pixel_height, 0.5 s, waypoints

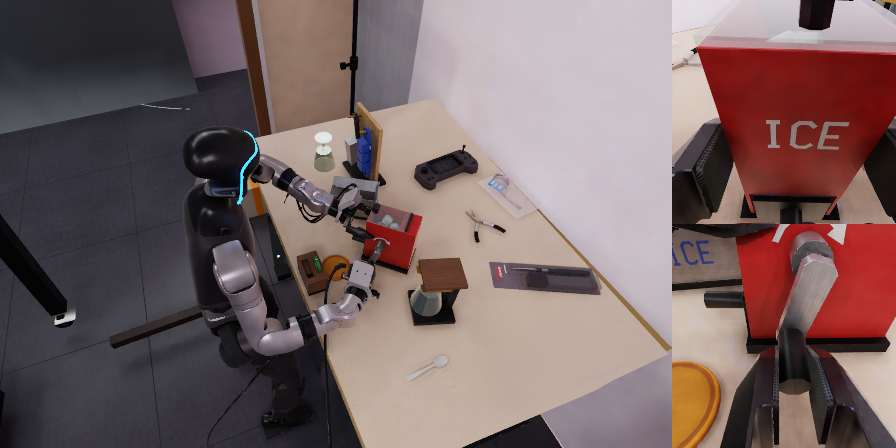R 88 915 606, 37 21 91, 93 0 -38, 17. L 104 853 699, 91 21 -36, -37 0 -93, 70. Camera 965, 0 77 64, 100 0 0

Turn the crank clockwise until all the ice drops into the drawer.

R360254100500500500483 L375226112500501500459
